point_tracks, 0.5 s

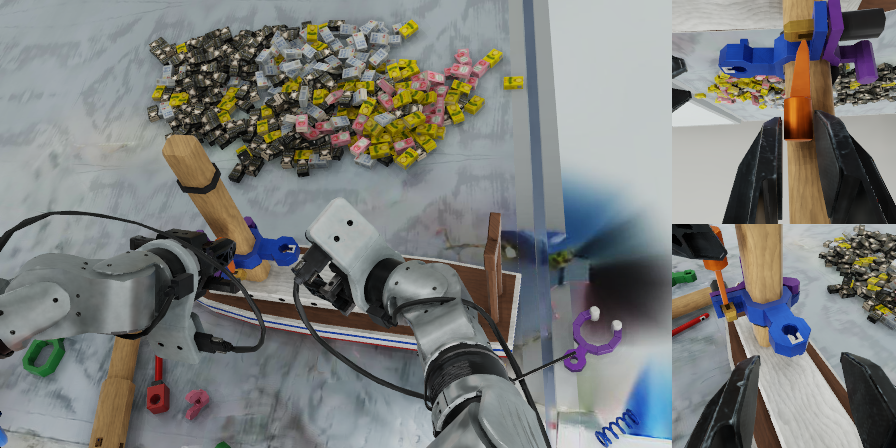R -24 32 719, -65 -22 73, 61 -72 33, 43. L -118 24 702, 31 -18 93, -95 -11 29, 15. Camera 717, -21 -55 -81
0: (394.2, 287.4, 0.631)
1: (293.6, 277.2, 0.708)
2: (331.2, 232.9, 0.729)
10: (156.0, 277.5, 0.590)
11: (205.6, 245.5, 0.707)
12: (236.1, 249.6, 0.697)

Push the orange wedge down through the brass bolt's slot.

0: (394.1, 287.2, 0.631)
1: (293.3, 277.6, 0.708)
2: (331.5, 232.6, 0.730)
10: (152.3, 268.8, 0.589)
11: (207.7, 236.7, 0.704)
12: (225.5, 238.7, 0.698)
